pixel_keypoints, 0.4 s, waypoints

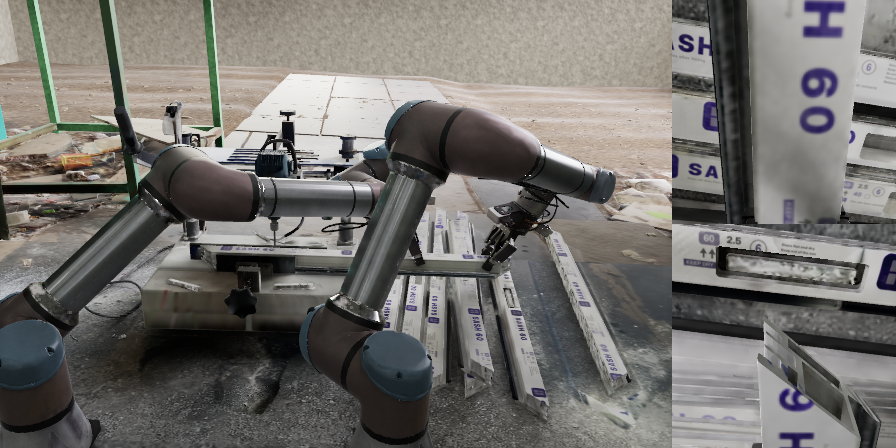R 389 100 1449, -51 80 33, -2 37 -93, 41. L 216 87 1450, 38 86 34, 2 -38 92, 41. Camera 772, 1 -93 -37

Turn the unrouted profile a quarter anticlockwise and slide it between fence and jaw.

R665502500635553487636558513 L560487499570547488571552513
